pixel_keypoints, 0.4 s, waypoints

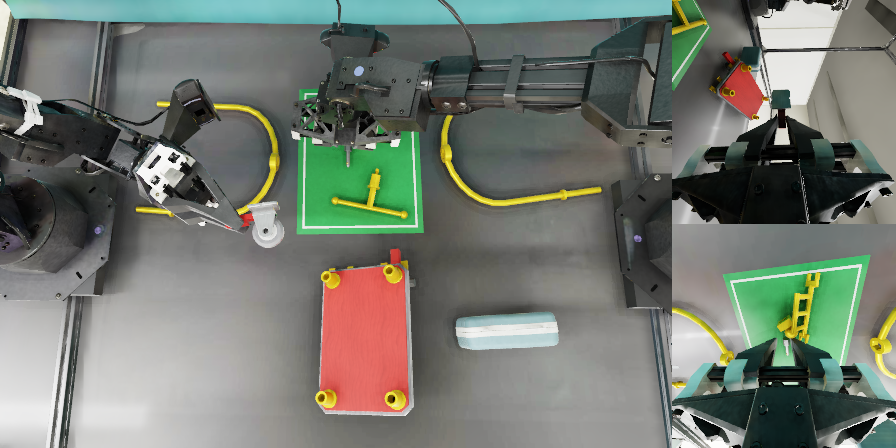R 16 -130 707, 2 11 99, 100 8 -3, 19. L -115 -4 524, 86 49 -15, -3 -25 -97, 11. Camera 680, -4 -23 -97

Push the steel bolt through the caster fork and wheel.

R512344509499381508527383506 L321422497399492511404498490
